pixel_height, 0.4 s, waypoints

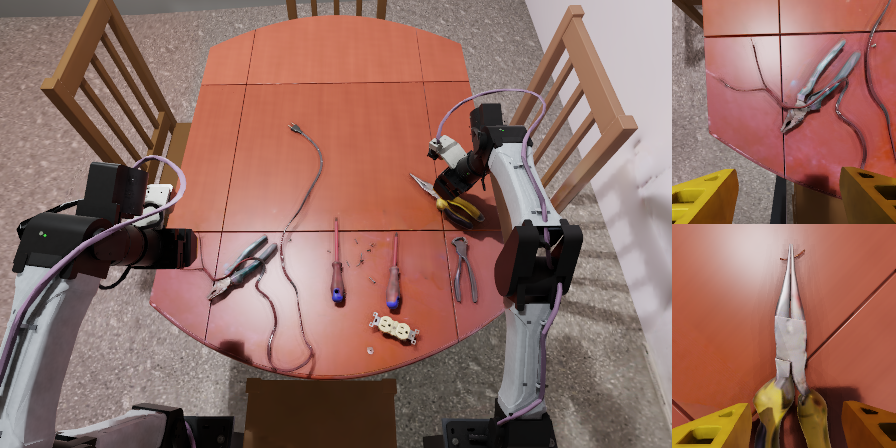R 246 799 548, -26 93 27, 70 -1 71, 45. L -298 611 294, 1 92 40, 100 0 -1, 52. Camera 876, -2 88 48, 100 3 0

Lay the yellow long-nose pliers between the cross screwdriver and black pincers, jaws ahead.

R446185069499499502501 L170248264500500500501
